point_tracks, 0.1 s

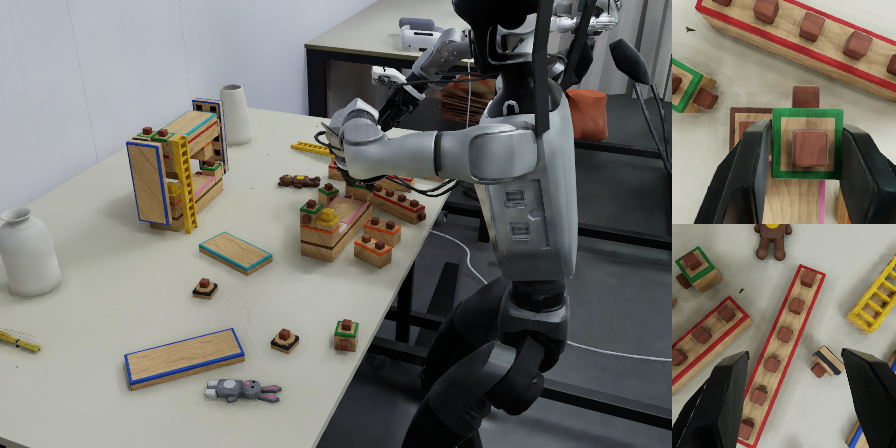R 95 -209 1403, -63 68 37, -2 -49 87, 47. L 54 -73 1288, 20 53 82, 91 21 -36, 31. Camera 638, 0 -87 -49
0: (418.7, 82.9, 1.359)
1: (381.8, 131.6, 1.374)
2: (379.3, 120.4, 1.432)
10: (352.7, 148.4, 1.190)
11: (376.0, 189.1, 1.279)
12: (351.8, 184.3, 1.298)

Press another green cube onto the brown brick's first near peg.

0: (418.6, 82.9, 1.359)
1: (381.8, 131.6, 1.374)
2: (379.3, 120.4, 1.432)
10: (352.2, 149.6, 1.192)
11: (368.4, 189.1, 1.286)
12: (359.0, 187.2, 1.294)
